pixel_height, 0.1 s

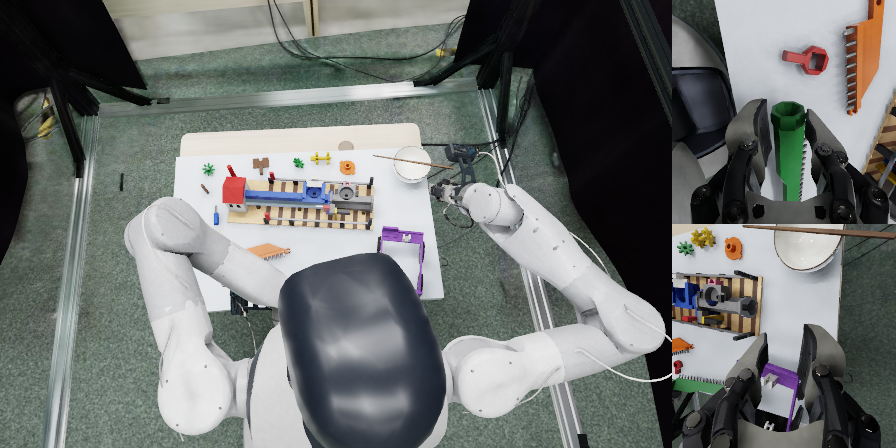R 263 1030 465, -33 78 54, 93 36 4, 27. L -172 1179 231, -30 90 31, -4 -33 94, 30. Camera 1235, 0 94 34, 100 0 0

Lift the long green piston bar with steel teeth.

R435189204500500500501 L272288056500500500470
